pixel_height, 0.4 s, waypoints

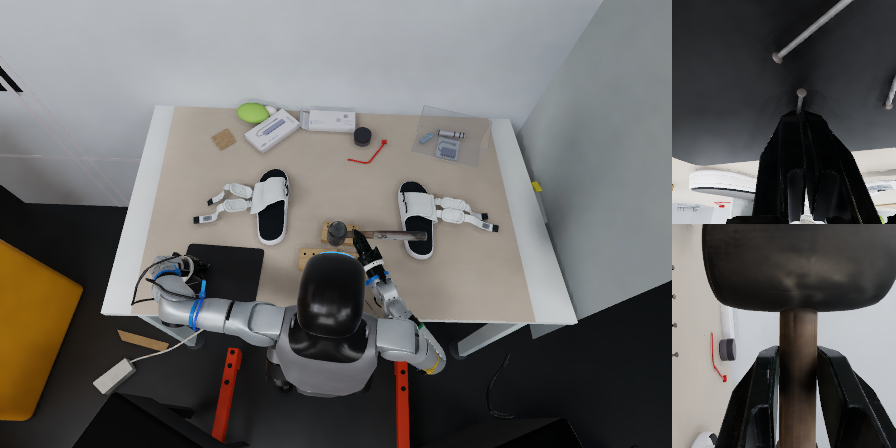R 72 898 458, -43 -13 89, 7 -99 -11, 20. L -366 1022 408, 27 90 36, -87 7 48, 1. Camera 1037, 2 88 48, 100 -2 0

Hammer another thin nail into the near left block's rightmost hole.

R353235135500500500480 L208261053491460452499
